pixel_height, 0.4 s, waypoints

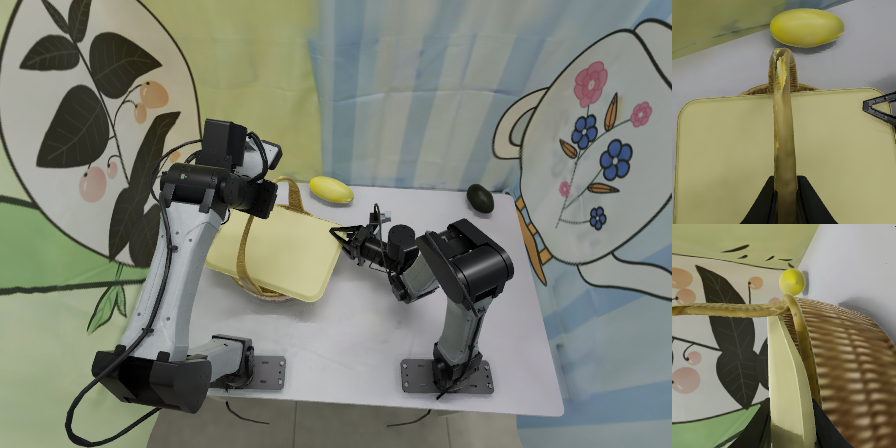R 18 781 440, -85 14 51, 13 99 -7, 16. L -128 591 417, 22 82 52, 93 -1 -38, 10. Camera 877, 2 86 51, 100 -2 0

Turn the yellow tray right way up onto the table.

R336221156505499512484 L265198278499500500490
